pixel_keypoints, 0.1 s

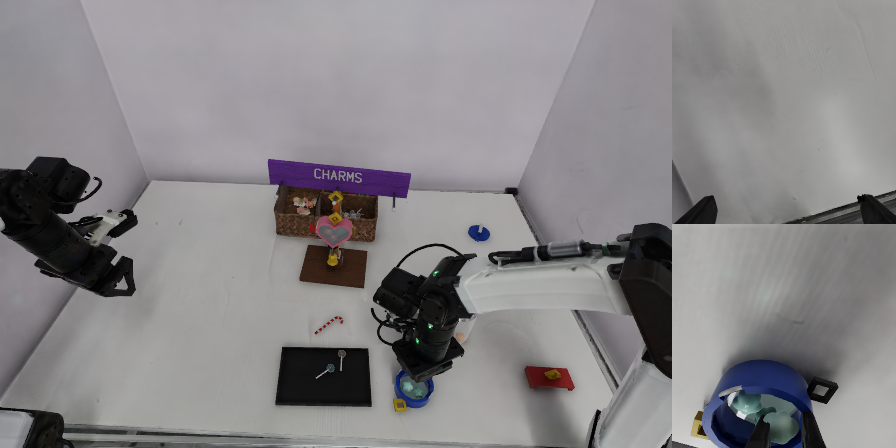R 151 269 684, -1 76 66, 91 -27 32, 16. L -390 98 647, 7 56 83, 94 25 -25, 84. Camera 691, 2 -74 -67

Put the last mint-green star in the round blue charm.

R594668499575730499590720497 L226532500298600499248572501
